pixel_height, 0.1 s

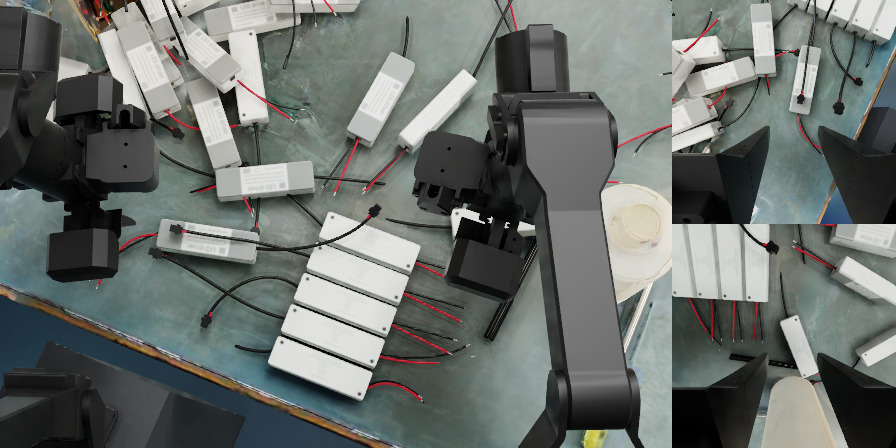R 146 879 221, -6 100 4, 31 -2 95, 44. L -204 892 237, 31 95 -1, 3 -2 -100, 45. Camera 997, 0 97 23, 100 0 0

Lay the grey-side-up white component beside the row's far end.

R481213082494466490501 L123216078501518499501
